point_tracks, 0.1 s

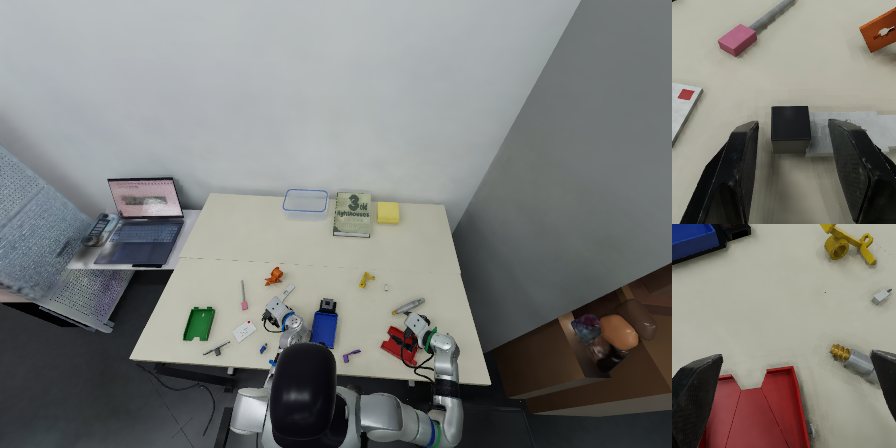R 209 335 920, -60 -7 79, 63 -66 42, 81. L -239 317 1025, -69 -9 72, 60 -62 50, 37. Camera 1021, -2 -62 -79
0: (430.8, 339.7, 0.825)
1: (390.8, 337.7, 0.899)
2: (407.1, 313.0, 0.941)
10: (289.7, 321.0, 0.939)
11: (276.8, 304.0, 1.040)
12: (265.5, 316.1, 1.011)

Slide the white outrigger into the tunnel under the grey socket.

10: (289.2, 321.1, 0.940)
11: (276.3, 304.1, 1.041)
12: (265.1, 316.3, 1.012)
